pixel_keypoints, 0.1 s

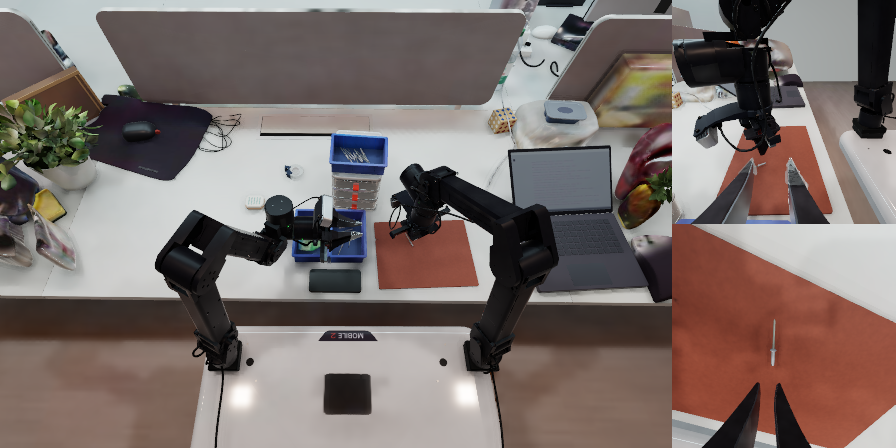R 215 35 991, 0 50 87, 91 -37 21, 13. L 48 14 869, 100 1 1, -1 86 -51, 21. Camera 937, 0 -49 -87

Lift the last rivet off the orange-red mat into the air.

R588485501572524500585516502 L470508500520522498520495502
